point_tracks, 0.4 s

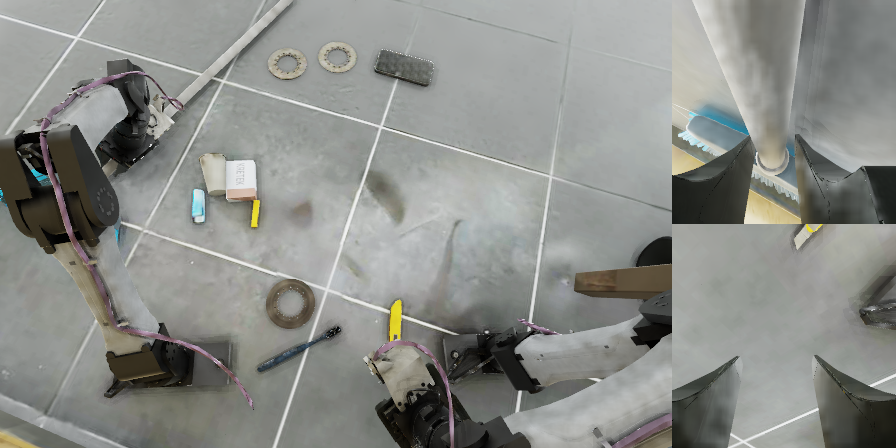R 130 304 555, -17 11 98, 82 -54 20, 52. L -494 -129 785, -55 27 79, 72 63 28, 29. Camera 737, 2 -32 -95
0: (457.6, 458.8, 0.438)
1: (401.0, 432.9, 0.548)
2: (436.5, 402.9, 0.562)
10: (116.3, 141.2, 0.690)
11: (123.2, 173.5, 0.792)
12: (103.2, 158.4, 0.778)

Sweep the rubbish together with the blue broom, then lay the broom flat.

0: (457.5, 458.8, 0.438)
1: (400.9, 433.0, 0.548)
2: (436.4, 402.8, 0.562)
10: (115.0, 138.0, 0.680)
11: (124.0, 171.8, 0.784)
12: (100.7, 154.0, 0.767)
